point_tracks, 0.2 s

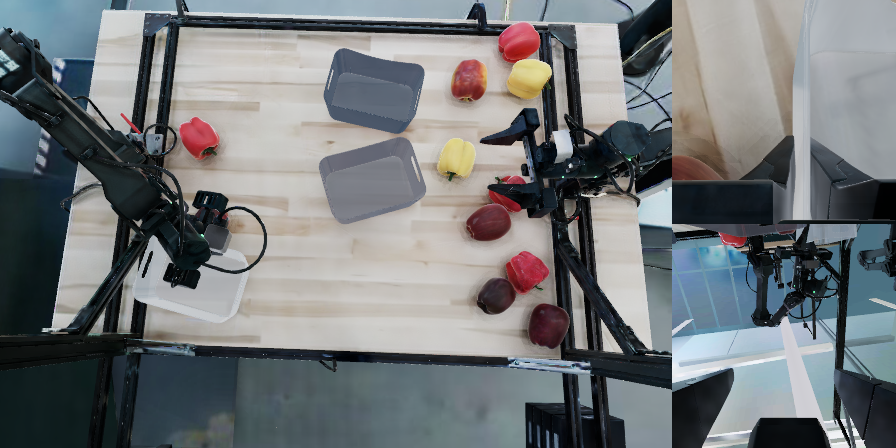R 262 -102 780, -100 3 -9, 6 95 -31, 80. L -237 54 923, 31 38 87, -26 92 -30, 3. Camera 959, 0 -21 -98
0: (557.7, 162.4, 0.791)
1: (485.7, 137.2, 0.796)
2: (495.2, 191.1, 0.765)
10: (181.9, 228.7, 0.819)
11: (215.9, 256.1, 0.920)
12: (219.8, 245.4, 0.927)

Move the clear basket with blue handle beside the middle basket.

0: (557.6, 162.4, 0.791)
1: (485.7, 137.2, 0.796)
2: (495.1, 191.1, 0.765)
10: (184.3, 226.0, 0.788)
11: (219.5, 253.9, 0.890)
12: (222.9, 244.3, 0.896)
